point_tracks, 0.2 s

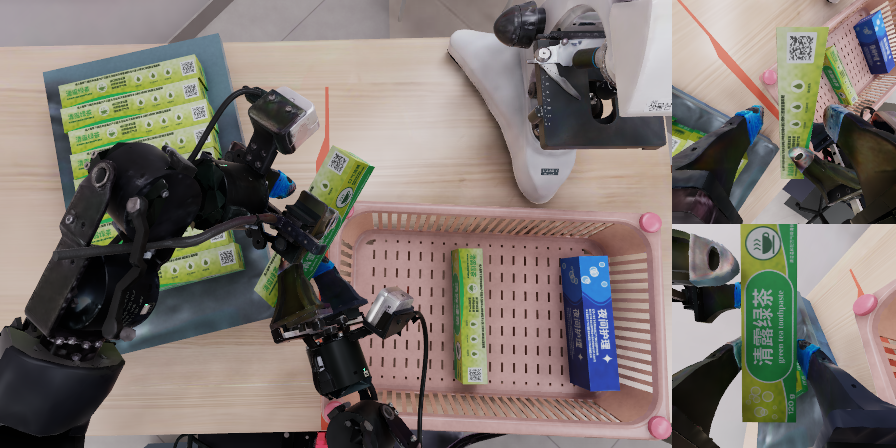R -38 35 531, -34 -90 27, 51 6 86, 41. L -28 -21 496, 53 0 85, 72 53 -45, 56. Camera 714, 0 -13 -99
0: (338.5, 359.3, 0.500)
1: (286.2, 254.7, 0.505)
2: (317.4, 255.0, 0.558)
10: (225.9, 198.1, 0.394)
11: (335.2, 223.2, 0.478)
12: (284.9, 186.0, 0.513)

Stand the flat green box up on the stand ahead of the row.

0: (338.5, 359.3, 0.500)
1: (297.5, 254.8, 0.523)
2: (307.6, 254.9, 0.540)
10: (238.4, 200.3, 0.405)
11: (341.1, 224.5, 0.491)
12: (294.6, 190.2, 0.524)
